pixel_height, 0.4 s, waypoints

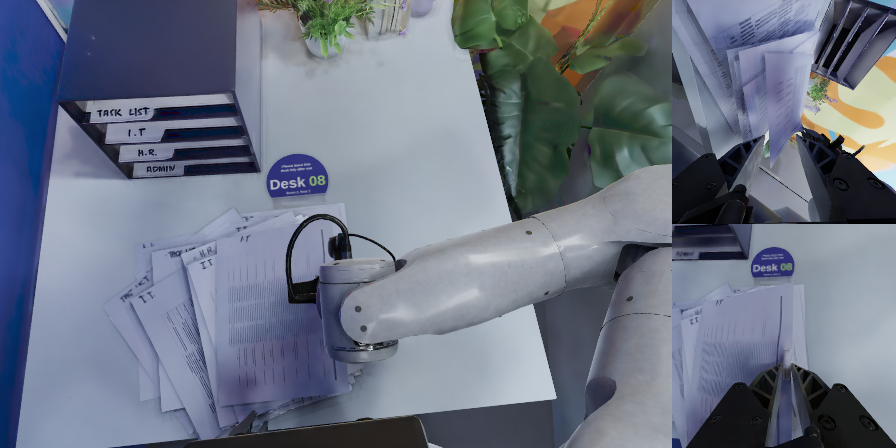R -2 712 173, -9 94 33, 99 6 10, 9. L -109 751 -25, 34 28 90, -34 -86 39, 37. Camera 853, 0 93 36, 100 0 0

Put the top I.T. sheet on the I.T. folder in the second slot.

R337291157500516503491 L261424102500500500499
